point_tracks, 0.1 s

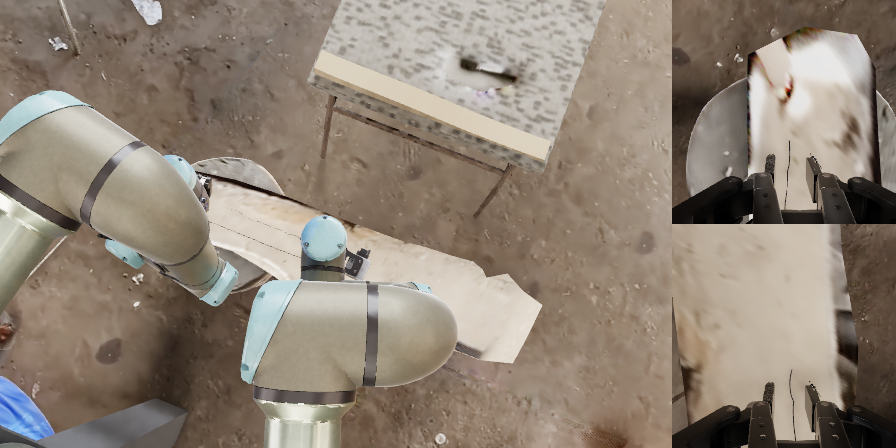R -23 81 1502, -1 19 98, -42 89 -18, 29. L -282 -18 1516, -2 19 98, 31 -93 18, 30. Camera 1922, 0 -15 -99
0: (324.4, 254.5, 1.384)
1: (329.7, 252.4, 1.507)
2: (319.7, 274.0, 1.498)
10: (190.2, 203.0, 1.399)
11: (204.6, 204.2, 1.521)
12: (196.3, 226.6, 1.512)

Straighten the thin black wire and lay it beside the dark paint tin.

0: (324.1, 255.7, 1.389)
1: (329.4, 253.6, 1.511)
2: (319.2, 275.5, 1.502)
10: (190.1, 204.0, 1.402)
11: (204.4, 205.4, 1.524)
12: (196.2, 227.6, 1.515)
